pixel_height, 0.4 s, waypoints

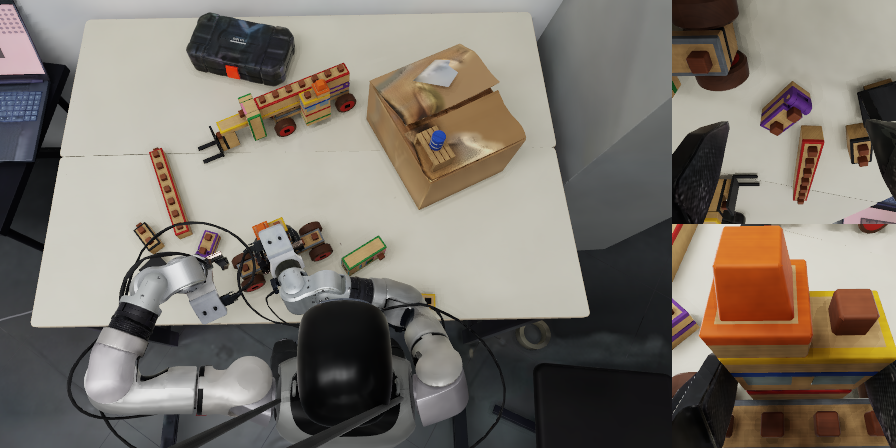R -141 938 292, -37 50 78, 91 0 42, 63. L -268 908 208, -11 97 22, -91 -1 -42, 77. Camera 1034, -1 95 32, 100 1 0

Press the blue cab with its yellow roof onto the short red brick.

R277241073494499495460 L203272126500499500502
